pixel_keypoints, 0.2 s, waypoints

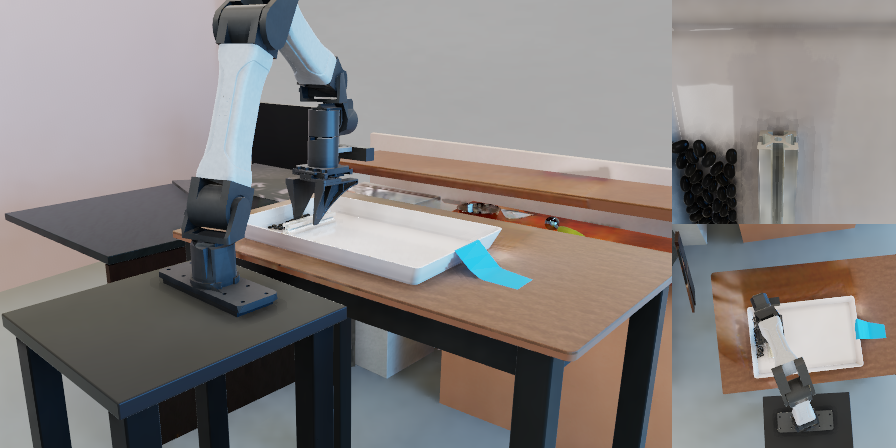R -55 -14 1162, -2 97 22, 76 16 -63, 45. Camera 336, 0 -96 -28

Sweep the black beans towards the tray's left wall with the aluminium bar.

R484353482467446496505457480
